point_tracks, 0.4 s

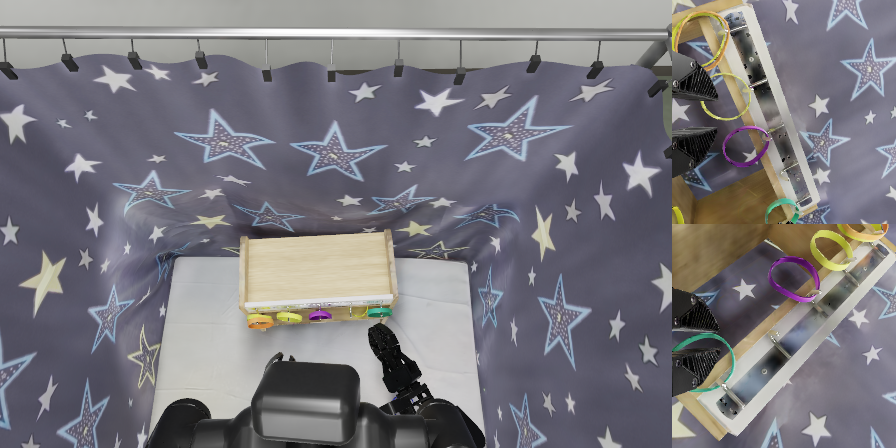R 105 276 1184, -47 -82 32, 64 -57 -52, 14. L -130 350 1171, 33 -94 11, 89 34 30, 24. Camera 1498, 0 -37 -93
0: (399.6, 372.6, 1.145)
1: (371.7, 332.6, 1.193)
2: (380.6, 326.9, 1.175)
10: (269.6, 405.4, 1.158)
11: (293.4, 361.9, 1.177)
12: (277.6, 357.6, 1.164)

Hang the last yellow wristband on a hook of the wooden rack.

0: (393.0, 376.8, 1.168)
1: (365.2, 340.5, 1.235)
2: (376.5, 332.3, 1.225)
10: (269.7, 405.5, 1.158)
11: (293.4, 362.0, 1.177)
12: (277.7, 357.7, 1.164)
